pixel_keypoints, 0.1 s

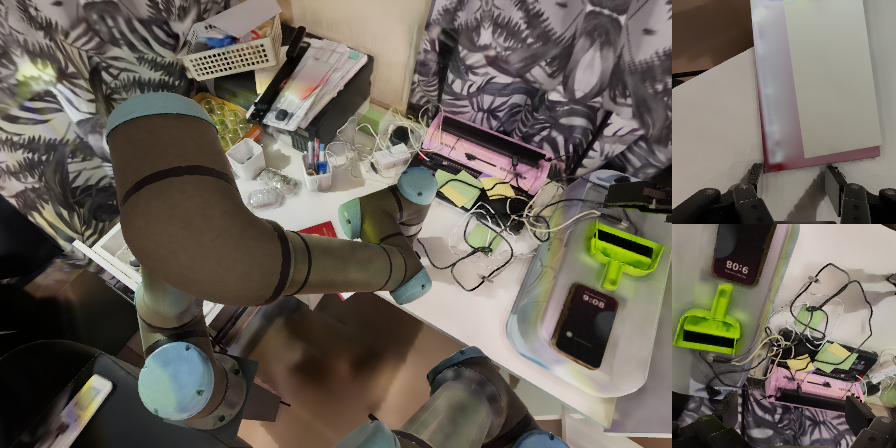R 457 -24 540, 9 2 100, -97 -22 9, 87. L 156 80 949, -1 50 87, -50 -75 43, 54. Camera 873, 0 -50 -87

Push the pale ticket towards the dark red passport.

L565515498551532497565561500
